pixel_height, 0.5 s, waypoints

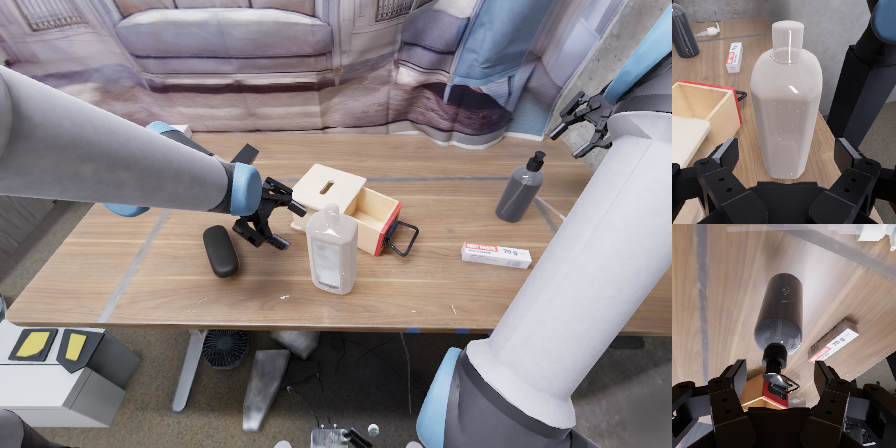R 510 385 614, -55 83 -11, 31 8 -95, 60. L -86 450 421, 81 53 -24, -28 0 -96, 84. Camera 601, -1 72 69, 100 1 0

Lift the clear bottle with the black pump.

R563141221488509506499 L294228151500500500501
